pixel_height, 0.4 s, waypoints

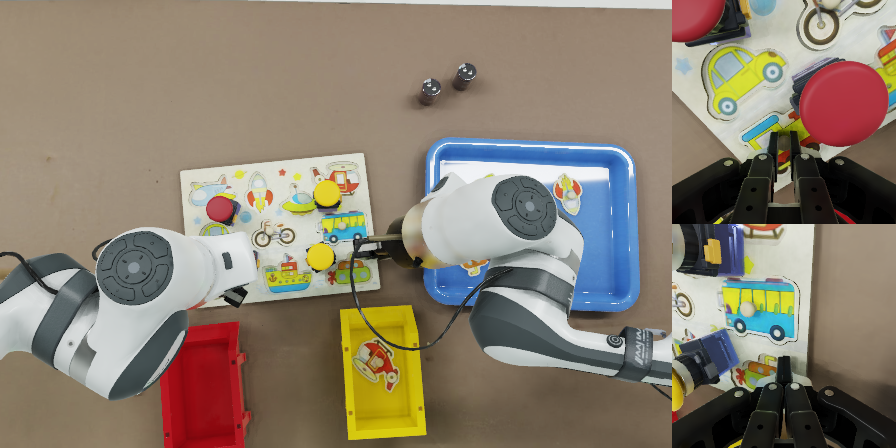R 55 848 73, -42 91 -5, 90 43 10, 1. L -182 842 32, 0 100 1, 86 0 -51, 12. Camera 867, 1 99 14, 100 -1 0

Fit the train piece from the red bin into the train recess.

R367253003500500499499 L216280018499500500488
